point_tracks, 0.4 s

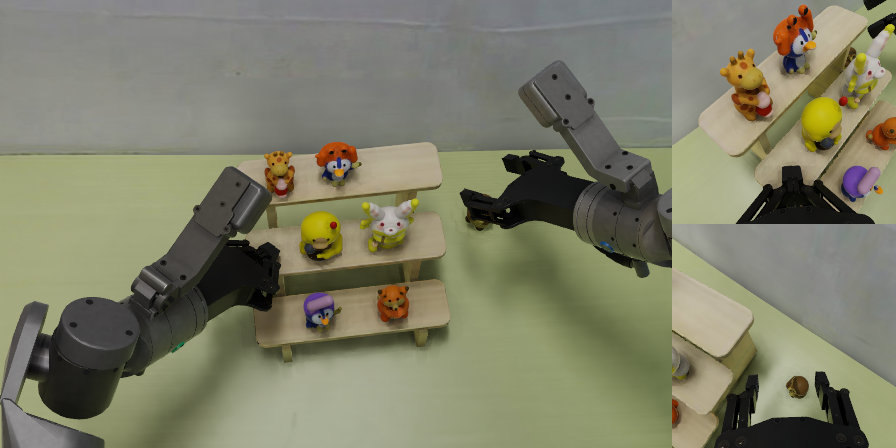R 159 -43 901, -50 -21 84, 76 -58 31, 55. L -65 29 880, 48 -29 83, 79 55 -27, 0. Camera 905, 0 -46 -89
0: (579.7, 204.6, 0.801)
1: (466.8, 202.4, 0.890)
2: (518.5, 160.9, 0.913)
10: (195.8, 296.6, 0.781)
11: (277.9, 259.3, 0.878)
12: (262.3, 248.0, 0.883)

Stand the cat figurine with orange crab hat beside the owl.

0: (591.1, 141.4, 0.727)
1: (459.8, 165.9, 0.806)
2: (502.0, 110.4, 0.834)
10: (195.0, 300.9, 0.784)
11: (276.3, 264.6, 0.881)
12: (260.8, 253.4, 0.887)
